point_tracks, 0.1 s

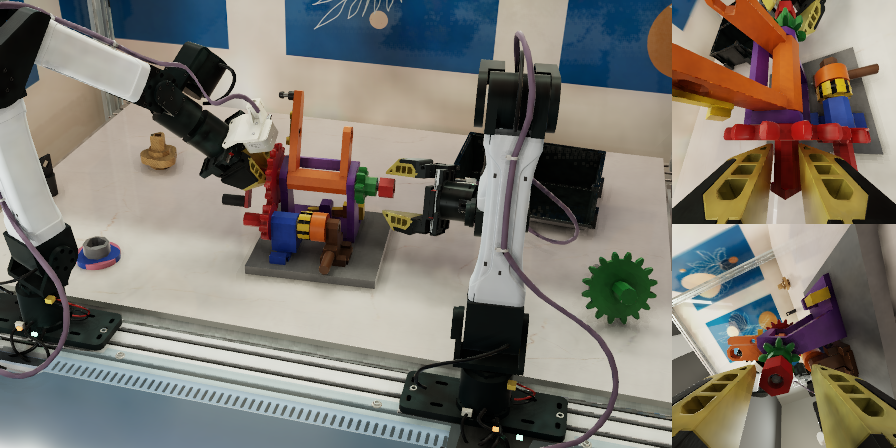R 85 -48 1320, -89 -15 42, -8 98 16, 55. L -111 -78 1347, 72 50 48, -19 81 -56, 22. Camera 756, 0 -85 -52
0: (467.5, 203.0, 1.269)
1: (394.1, 167.8, 1.314)
2: (389.5, 216.5, 1.326)
10: (202.7, 130.5, 1.289)
11: (261.0, 183.9, 1.335)
12: (267.3, 163.0, 1.359)

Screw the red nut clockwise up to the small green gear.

0: (467.7, 199.4, 1.267)
1: (394.0, 162.7, 1.308)
2: (389.9, 211.5, 1.326)
10: (202.6, 130.7, 1.289)
11: (262.6, 178.5, 1.341)
12: (265.5, 168.5, 1.353)
